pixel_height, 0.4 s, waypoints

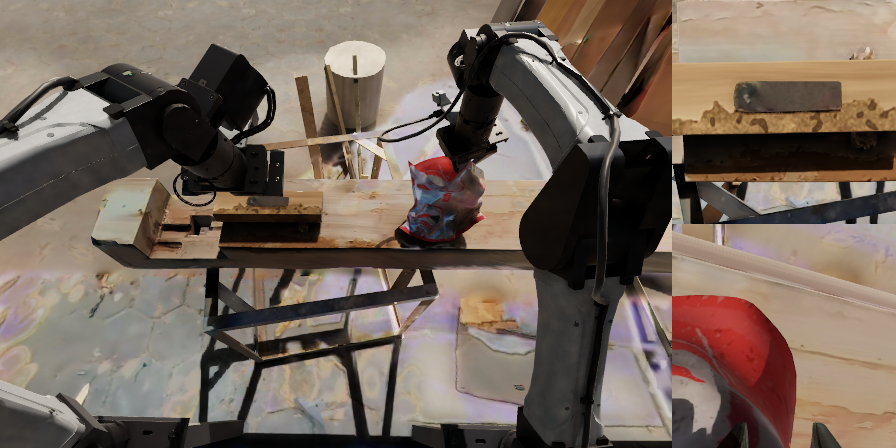R 241 482 415, 16 98 7, 95 -17 27, 24. L -150 413 319, 1 91 41, 100 0 -2, 97. Camera 585, -1 86 50, 100 1 0

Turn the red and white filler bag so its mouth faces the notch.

R472154120504451502476 L246183172500500500501
